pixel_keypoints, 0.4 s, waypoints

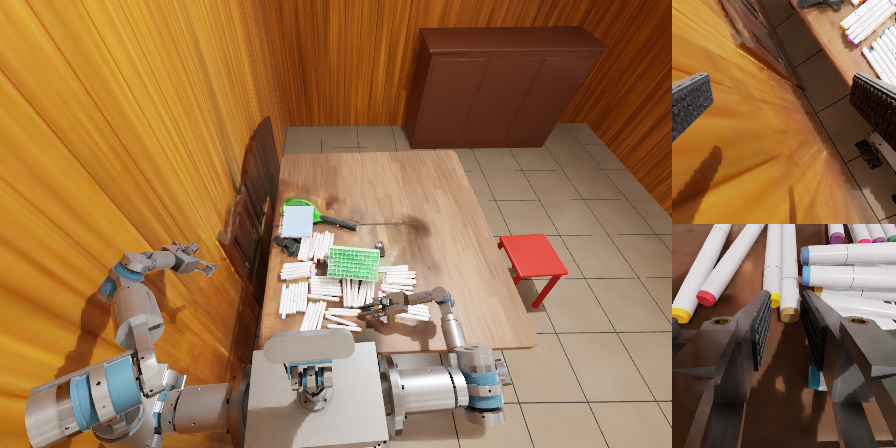R 113 389 1361, -82 32 48, 5 -78 62, 22. L -442 112 1022, -1 8 100, 83 56 -4, 93. Camera 1325, -1 -62 -78

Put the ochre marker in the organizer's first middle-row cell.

R548621501524632506524626496 L353552501
